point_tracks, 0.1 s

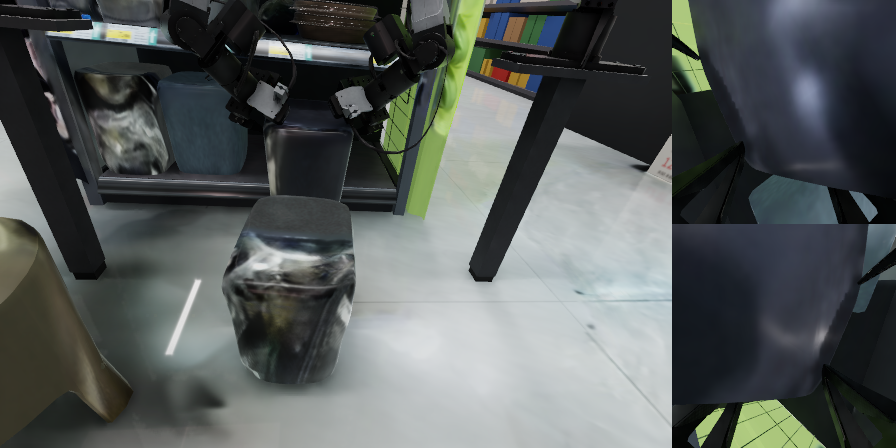R 22 -245 757, -62 25 75, -46 -88 -9, 79. L -146 -247 737, 38 25 89, -50 87 -3, 80. Camera 385, 9 -84 -53
0: (382.9, 90.0, 0.668)
1: (355.2, 137.9, 0.762)
2: (335.4, 99.0, 0.753)
10: (236.9, 80.3, 0.630)
11: (260.1, 133.6, 0.735)
12: (282.5, 95.7, 0.739)

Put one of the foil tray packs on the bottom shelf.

0: (377.9, 95.0, 0.691)
1: (351.2, 139.8, 0.786)
2: (336.5, 102.6, 0.785)
10: (242.0, 87.5, 0.654)
11: (264.4, 137.7, 0.759)
12: (281.7, 100.2, 0.767)
